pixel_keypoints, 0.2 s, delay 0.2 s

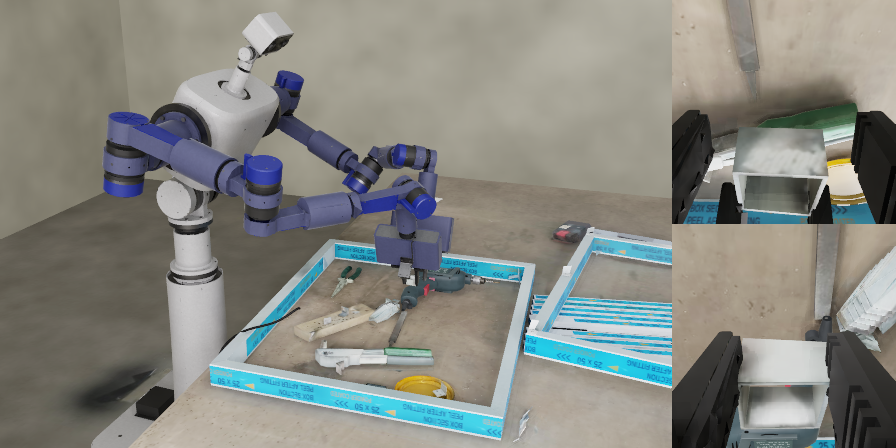R 180 133 1727, 12 75 65, -94 -12 31, 23. L 195 122 1760, -13 99 -1, 95 12 -30, 40. Base. Camera 871, 0 -94 -34

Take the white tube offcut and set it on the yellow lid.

R571528500582584501567580499 L587477506594552505567546507 B500500500
